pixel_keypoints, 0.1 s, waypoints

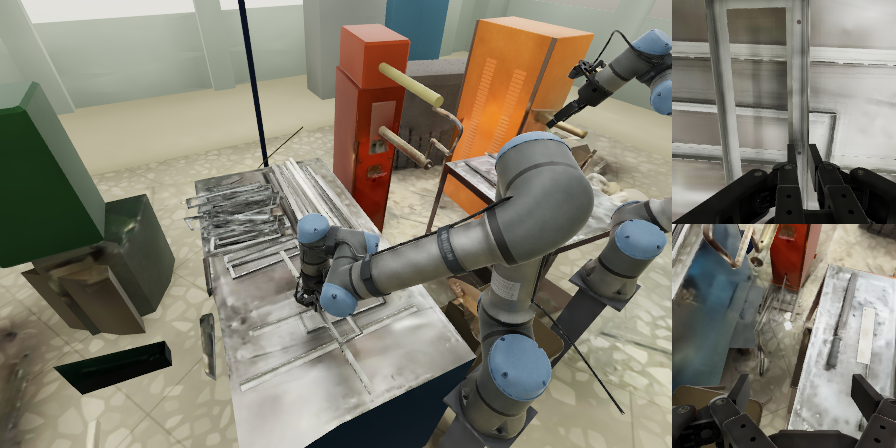R 731 -336 1123, -31 42 85, 79 -38 47, 87. L -54 239 979, 0 77 64, -86 32 -38, 13. Camera 894, 0 -76 -65

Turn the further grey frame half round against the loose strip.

L492619448492663451493654454
